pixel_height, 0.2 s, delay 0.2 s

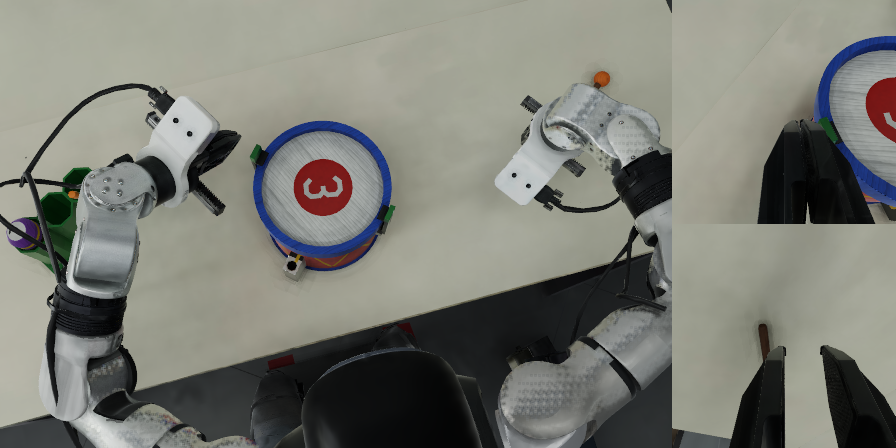R 253 842 290, 1 98 17, -79 -10 60, 19. L -116 747 263, 58 58 57, 71 -1 -71, 0. Camera 932, 0 98 22, 100 0 0

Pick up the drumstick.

R557141055506500482501 L233140184500500500500
